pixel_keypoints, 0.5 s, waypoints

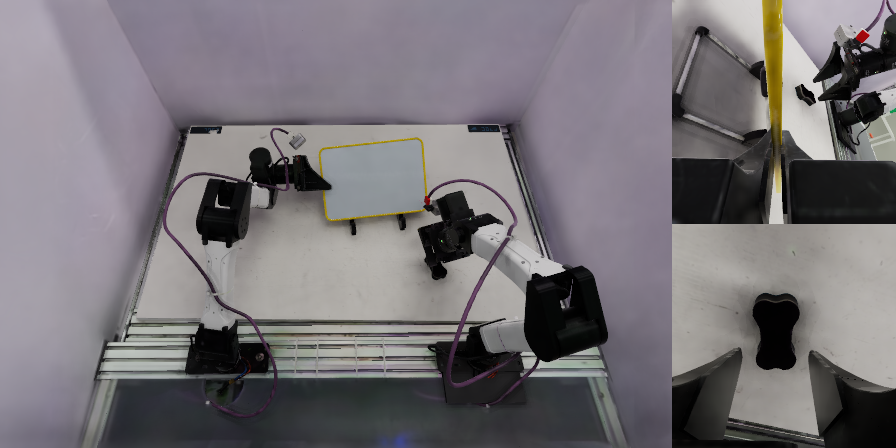R 274 91 988, -8 19 98, 96 -25 13, 56. L -25 -113 1060, 100 -5 -1, 0 14 -99, 5. Camera 952, -2 -51 -86

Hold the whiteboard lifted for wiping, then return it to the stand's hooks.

R630535435597550443621539442 L450457505491453509491453501
